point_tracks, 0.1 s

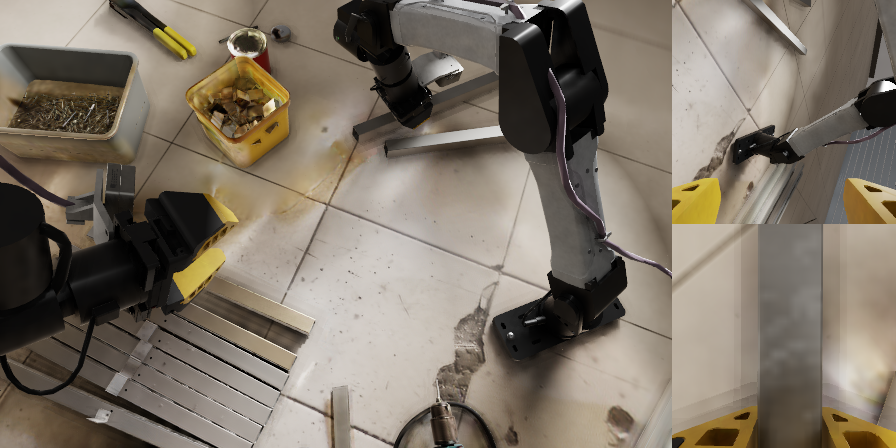R 137 -202 805, 36 25 90, 46 79 -41, 23. L -114 16 429, 72 -28 64, 38 -61 -69, 56. Camera 683, 3 -39 -92
0: (396.0, 75.3, 0.697)
1: (405.5, 104.1, 0.814)
2: (418.0, 120.3, 0.797)
10: (82.8, 286.4, 0.353)
11: (225.4, 215.6, 0.403)
12: (210.2, 262.0, 0.456)

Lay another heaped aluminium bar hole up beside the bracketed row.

0: (404.6, 52.4, 0.616)
1: (407.9, 86.1, 0.734)
2: (415.1, 94.9, 0.729)
10: (73.5, 291.9, 0.342)
11: (223.3, 218.3, 0.385)
12: (209.1, 263.5, 0.442)
